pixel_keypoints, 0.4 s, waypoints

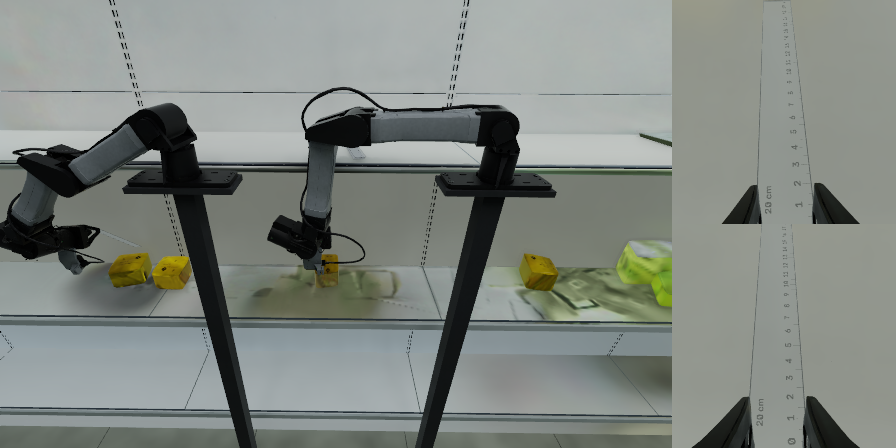R -57 21 997, 9 -21 97, -99 3 10, 26. L -756 25 1013, 12 -20 97, -99 7 13, 27. Camera 255, 0 -87 -50

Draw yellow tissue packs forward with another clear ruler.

R475526500488510501476511500 L216520495248507495259506496
